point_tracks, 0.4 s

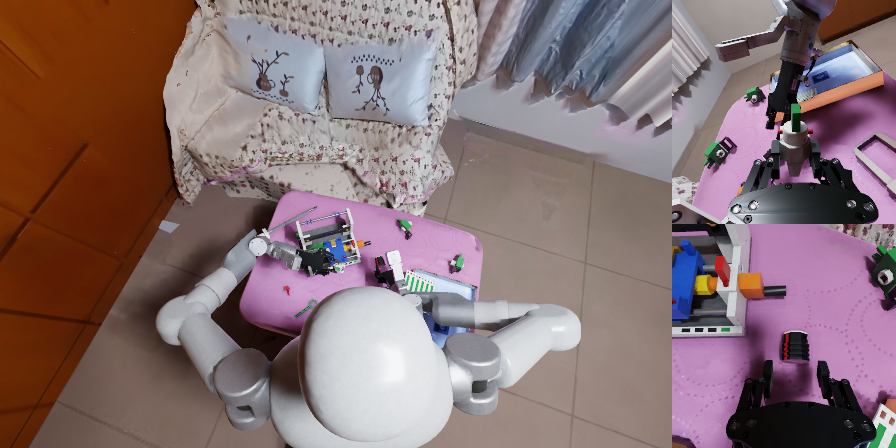R 177 162 1209, -19 -38 91, 97 -24 10, 43. L -6 140 1111, 96 27 4, -27 96 7, 28. Camera 1262, -2 -37 -93
0: (396.2, 286.6, 1.101)
1: (376.4, 270.6, 1.206)
2: (392.9, 266.3, 1.212)
10: (299.5, 256.2, 1.106)
11: (332.3, 272.5, 1.112)
12: (336.2, 258.9, 1.109)

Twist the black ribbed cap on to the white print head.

0: (396.5, 286.3, 1.102)
1: (376.7, 270.7, 1.208)
2: (393.5, 266.5, 1.214)
10: (299.6, 256.2, 1.106)
11: (333.4, 268.6, 1.111)
12: (335.1, 262.9, 1.110)
